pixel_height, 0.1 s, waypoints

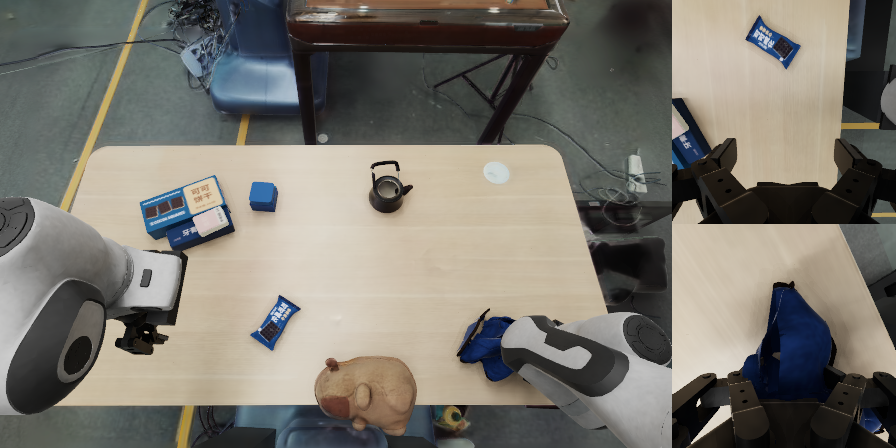R 434 855 50, 0 100 0, -50 0 -87, 40. L -279 591 104, 0 100 -1, -1 -1 -100, 85. Camera 892, 0 92 40, 100 1 0

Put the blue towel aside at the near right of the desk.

R532354038500500500461
